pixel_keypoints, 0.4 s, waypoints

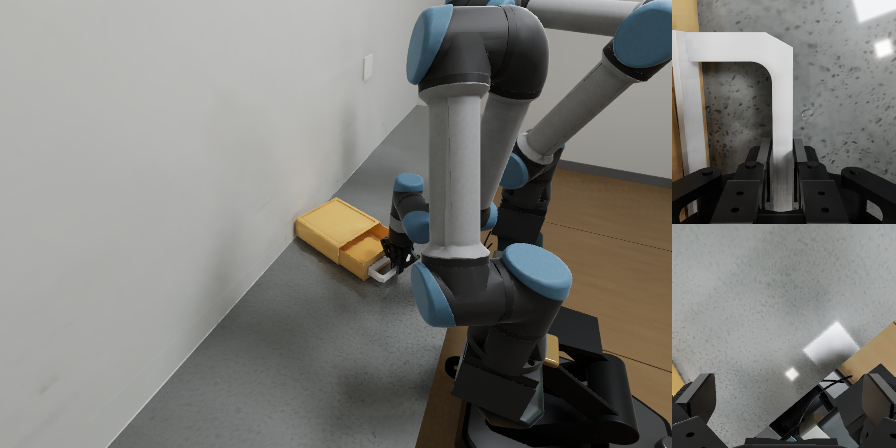R 351 -412 1209, 1 82 57, 93 -22 30, 85. L 184 129 1116, 0 81 59, 70 42 -57, 11. Camera 798, 0 -81 -59

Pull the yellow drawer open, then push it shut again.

R613252500 L570521489569571492563565487
